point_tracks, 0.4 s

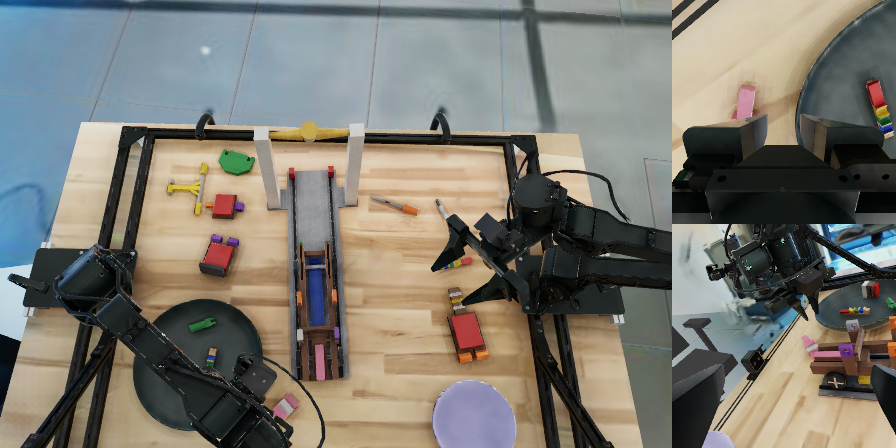R 193 99 834, -82 57 -5, -45 -59 67, 79. L -163 338 900, -1 34 94, -83 -52 18, 28. Camera 1037, 2 -40 -92
0: (509.8, 241.8, 0.840)
1: (470.8, 303.7, 0.801)
2: (434.7, 264.0, 0.867)
10: (233.4, 412.6, 0.787)
11: (234.8, 403.9, 0.905)
12: (256.2, 419.8, 0.896)

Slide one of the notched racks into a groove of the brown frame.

0: (509.7, 241.8, 0.840)
1: (470.8, 303.7, 0.801)
2: (434.6, 263.8, 0.868)
10: (221.0, 404.2, 0.792)
11: (223.6, 395.5, 0.910)
12: (246.2, 408.8, 0.903)
